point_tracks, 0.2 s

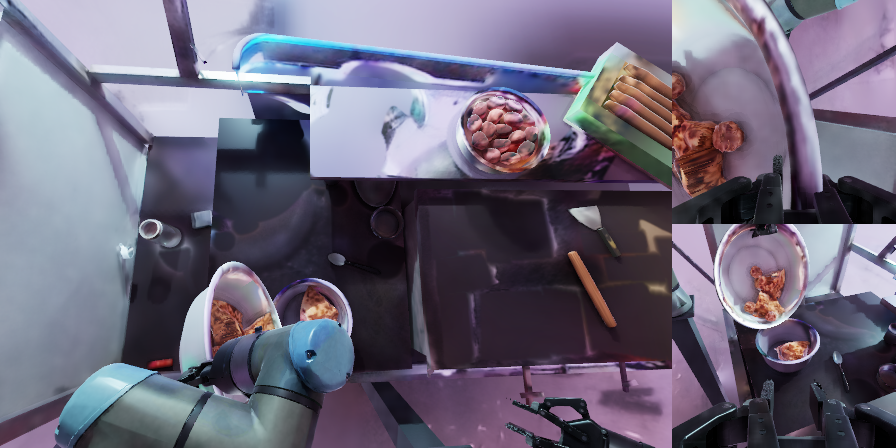R 326 344 545, -77 -12 62, 33 -92 23, 34. L -233 250 522, -72 35 60, -61 11 -79, 17. Camera 993, 8 -22 -97
0: (607.6, 456.4, 0.470)
1: (515.5, 432.8, 0.539)
2: (521.2, 400.7, 0.551)
10: (236.6, 365.2, 0.450)
11: (189.4, 375.5, 0.508)
12: (210.0, 365.0, 0.537)

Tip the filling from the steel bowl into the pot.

0: (607.7, 456.5, 0.470)
1: (515.6, 432.7, 0.539)
2: (521.3, 400.7, 0.551)
10: (247.0, 365.6, 0.450)
11: (201.4, 373.7, 0.511)
12: (212.5, 367.9, 0.528)
